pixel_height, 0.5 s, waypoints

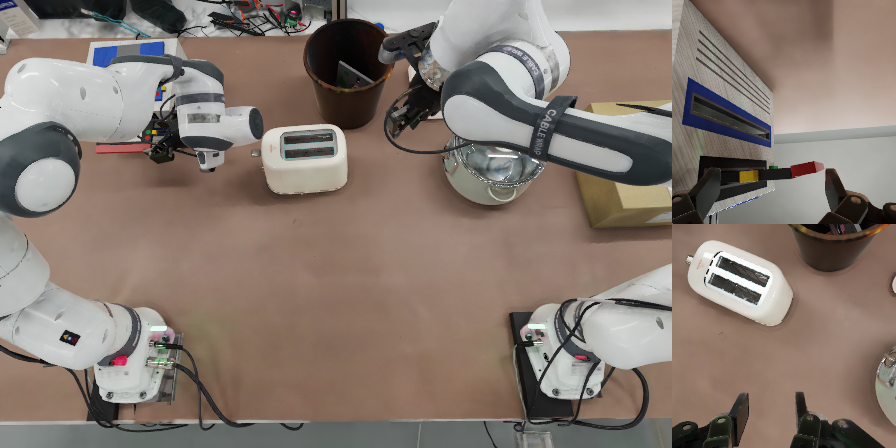R 133 679 457, -20 98 6, 84 14 52, 41. L -489 899 577, -88 45 18, -21 -2 -98, 83. Camera 1061, -1 94 35, 100 1 0

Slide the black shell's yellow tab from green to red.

R405128381500500500499 L151140162502501499499
